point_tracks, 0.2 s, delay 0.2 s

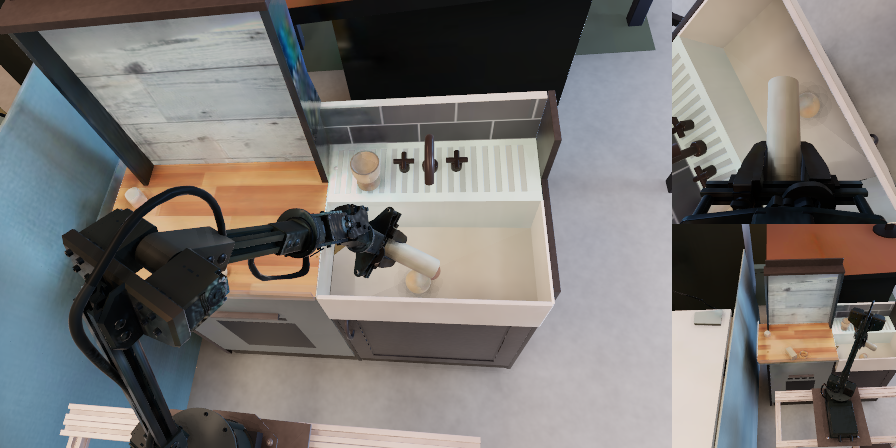R 76 33 696, 50 17 85, -45 89 8, 28. Camera 793, -18 -45 -87
0: (350.1, 234.6, 0.593)
1: (398.4, 232.4, 0.694)
2: (382.6, 262.8, 0.698)

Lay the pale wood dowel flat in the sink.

0: (412.4, 218.8, 0.663)
1: (458.6, 240.6, 0.746)
2: (452.2, 263.7, 0.736)
